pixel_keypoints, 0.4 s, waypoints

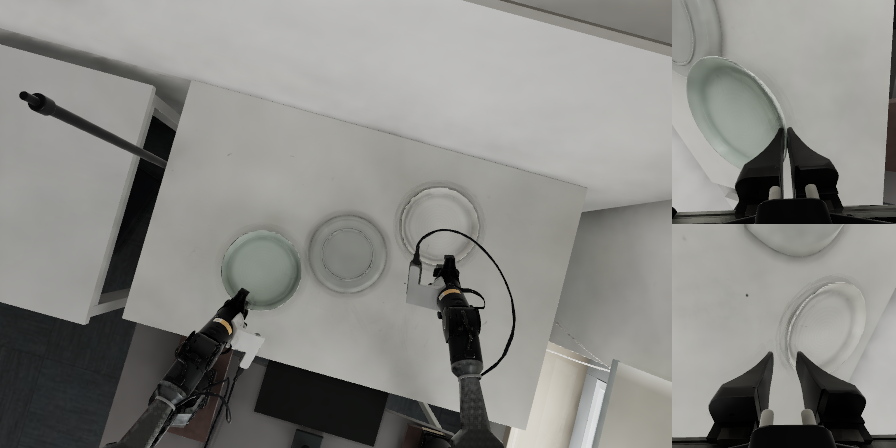R 241 117 1196, 2 -32 95, 5 -95 -32, 26. L -215 183 1193, 17 -26 95, -47 83 31, 3. Camera 1264, 0 -4 -100

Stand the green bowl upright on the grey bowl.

R614611500603588499606564501 L444611485462587485467581487
